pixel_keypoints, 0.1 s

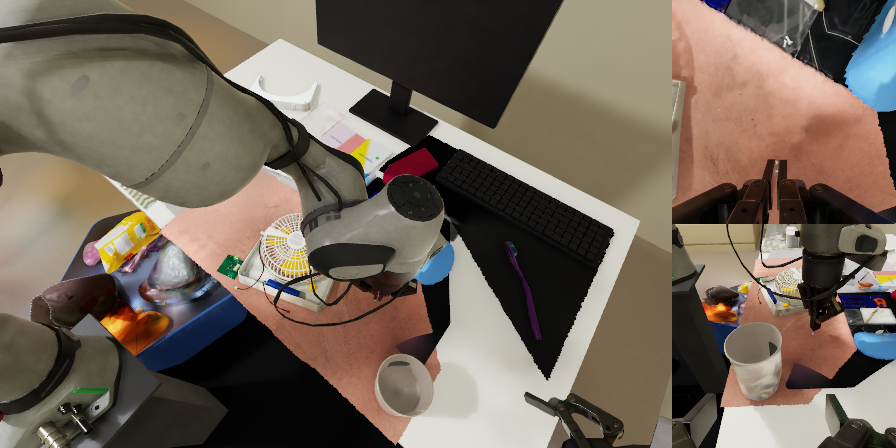R 238 274 466, -62 -16 77, 65 -65 39, 88. L 88 145 705, 0 51 86, 98 16 -9, 6. Camera 715, 0 -52 -86

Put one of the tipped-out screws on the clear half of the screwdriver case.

R783880500 L547569472544606475535603474
